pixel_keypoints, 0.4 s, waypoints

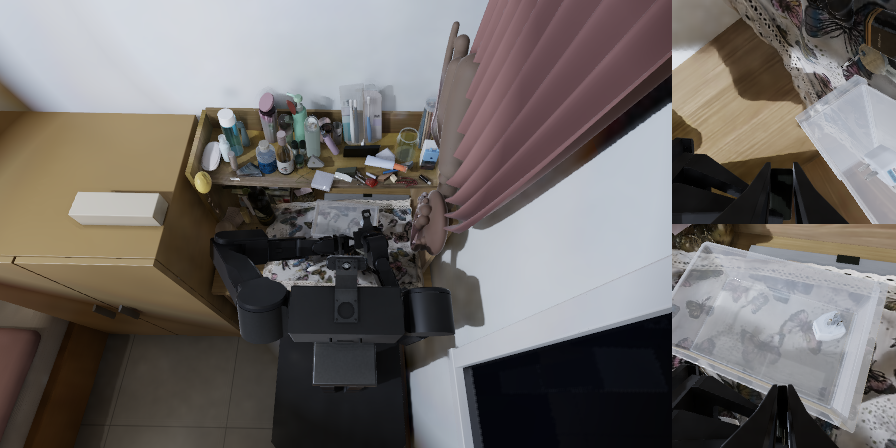R 94 30 1298, -23 -23 95, 97 -16 19, 7. L 89 70 1313, 96 -8 26, -27 -8 96, 15. Camera 1303, 1 -46 -89

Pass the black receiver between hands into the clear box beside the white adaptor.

R535525500522513501527511499 L493532500521526505526528495
